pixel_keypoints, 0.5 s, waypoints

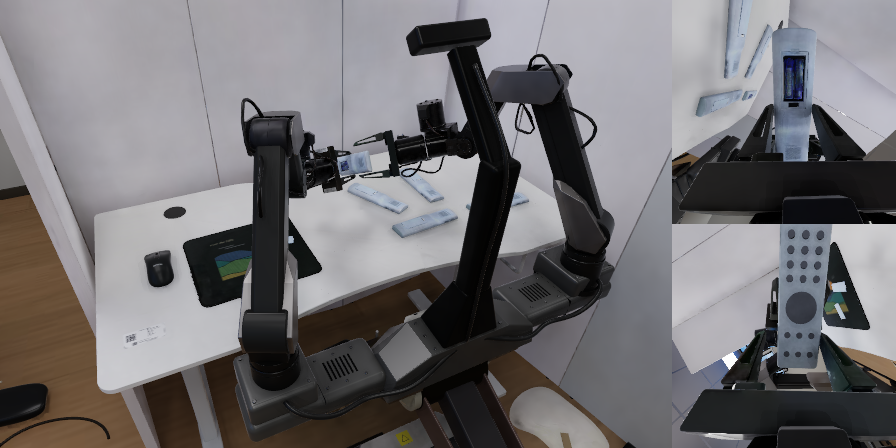R 61 -150 1051, -97 17 18, 20 97 14, 68. L 31 -143 1104, 67 -24 70, -21 -97 -12, 49. Camera 694, 0 -81 -59

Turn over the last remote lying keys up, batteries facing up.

R601385496546390494562442516 L481425481513413496512447490
